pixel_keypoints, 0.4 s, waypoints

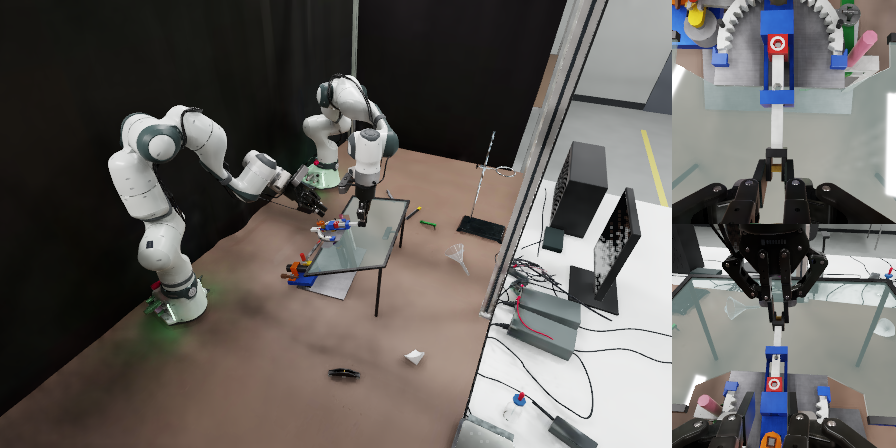R -54 -51 1494, 80 58 13, -29 57 -77, 30. L 105 -10 1463, -1 82 57, 31 -53 79, 18. Camera 1122, 0 -80 -60

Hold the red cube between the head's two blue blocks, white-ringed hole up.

R462454500488477497484485503 L526456505524494500523498509
